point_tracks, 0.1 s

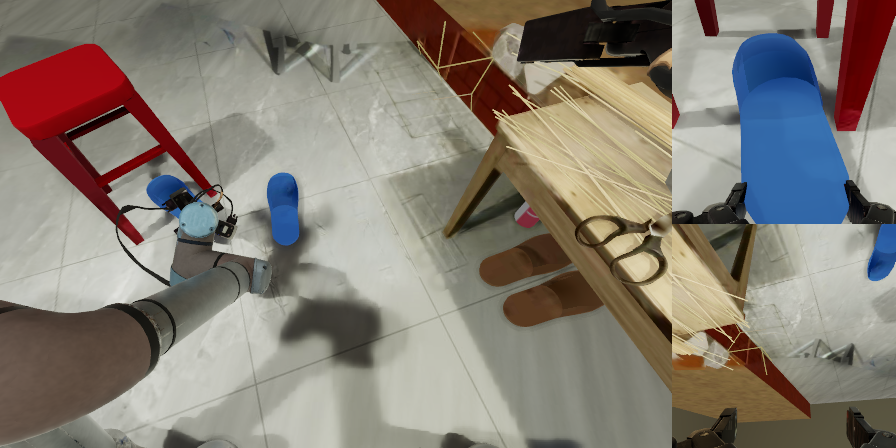R 216 -160 267, 2 -45 89, -100 0 2, 88. L -420 -15 925, -41 -2 91, 74 -59 32, 78. Camera 857, -3 -51 -86
0: (735.2, 27.3, 0.161)
1: (640.1, 44.0, 0.266)
2: (517.2, 45.9, 0.269)
10: (199.6, 219.1, 0.815)
11: (213.7, 209.8, 0.940)
12: (185.6, 228.6, 0.909)

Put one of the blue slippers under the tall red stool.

0: (735.3, 27.4, 0.161)
1: (640.3, 44.0, 0.266)
2: (517.3, 45.8, 0.269)
10: (182.1, 212.4, 0.864)
11: (198.3, 203.7, 0.986)
12: (175.4, 215.0, 0.966)
